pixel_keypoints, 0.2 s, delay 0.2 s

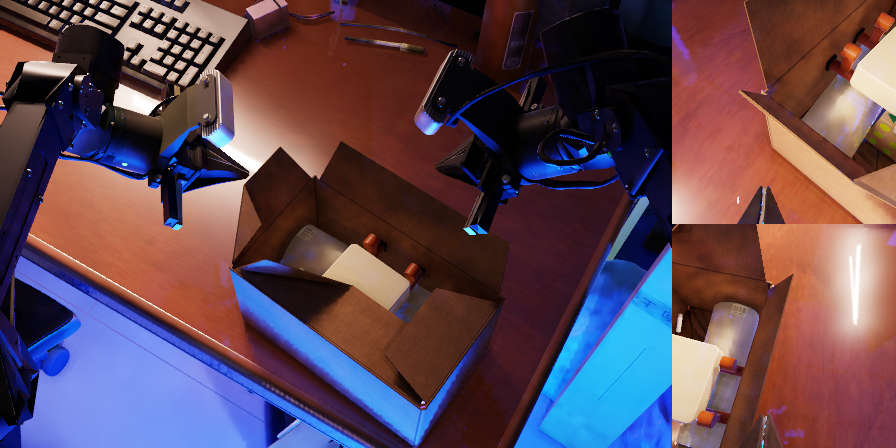R 107 -54 791, -60 11 79, 42 -80 42, 0. L -105 -54 880, 80 22 55, 11 86 -50, 0. Camera 874, -2 -52 -86

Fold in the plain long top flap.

R698399593602443580610422580 L294377496403436493402412493
